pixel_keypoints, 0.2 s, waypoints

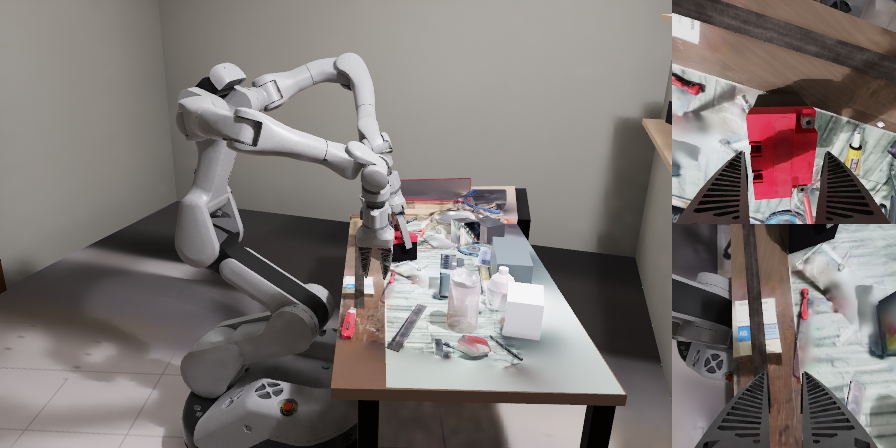R 113 141 1738, 4 82 57, 99 6 -14, 43. L 223 50 2033, 29 87 39, -24 -33 91, 101. Camera 815, 0 -94 -34

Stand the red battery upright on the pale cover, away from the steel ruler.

R539523500527572500551575500 L557476500562517490570529509
